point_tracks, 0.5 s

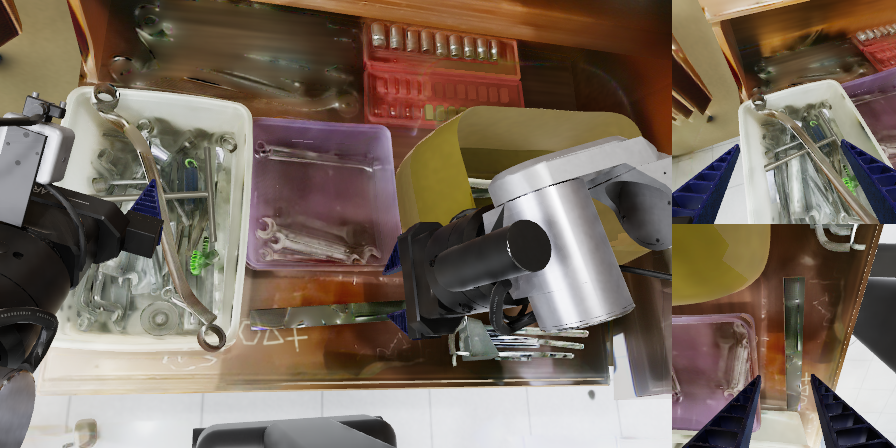R 70 86 632, -26 25 93, 8 97 -24, 51. L -239 -54 511, 5 -60 80, 94 29 17, 103. Camera 717, 24 -26 -94
0: (434.8, 278.4, 0.520)
1: (389.2, 265.1, 0.640)
2: (395.4, 322.4, 0.623)
10: (36.7, 245.9, 0.415)
11: (159.7, 188.7, 0.521)
12: (34.4, 150.4, 0.500)

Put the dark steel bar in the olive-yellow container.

0: (397.3, 290.6, 0.544)
1: (361.0, 276.2, 0.665)
2: (366.5, 332.1, 0.647)
